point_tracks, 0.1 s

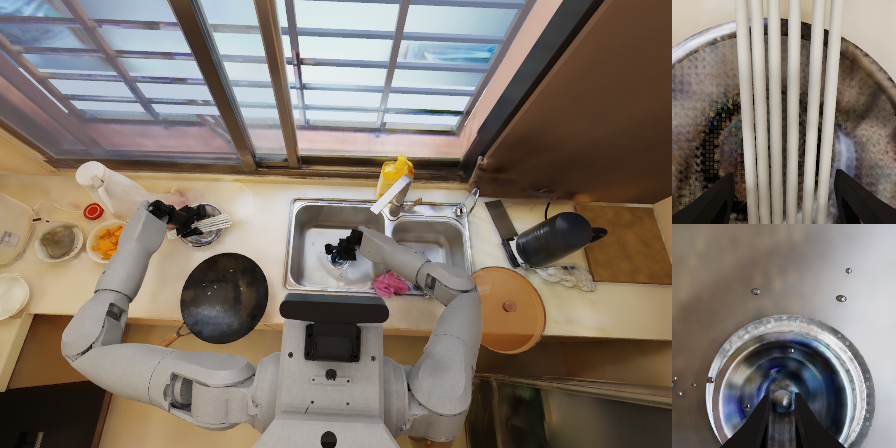R 19 150 1500, -37 46 81, -14 -89 44, 16. L -538 9 1302, 35 25 90, 29 89 -36, 61. Camera 1281, 1 -37 -93
0: (351.0, 246.4, 1.403)
1: (340.8, 260.8, 1.492)
2: (339.6, 253.4, 1.508)
10: (175.5, 218.2, 1.194)
11: (201.1, 235.4, 1.288)
12: (198.1, 217.2, 1.317)

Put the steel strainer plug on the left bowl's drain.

0: (350.7, 246.2, 1.403)
1: (340.8, 261.8, 1.490)
2: (339.2, 252.3, 1.510)
10: (176.1, 218.3, 1.196)
11: (201.5, 234.8, 1.290)
12: (198.9, 217.8, 1.317)
